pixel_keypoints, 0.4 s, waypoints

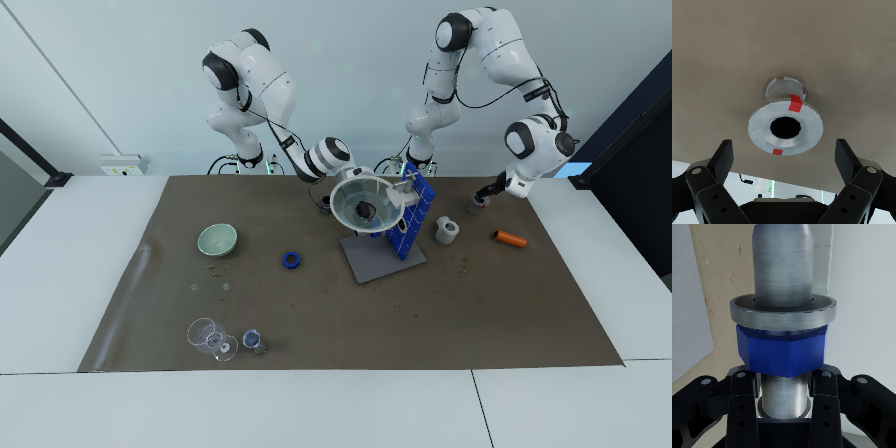R 102 21 877, 30 90 -32, 8 -36 -93, 37. L 586 -110 1062, -13 32 94, -93 29 -23, 88. Camera 878, 2 -59 -81

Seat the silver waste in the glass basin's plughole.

R524467495537516476538513515 L670437500637464500659453500
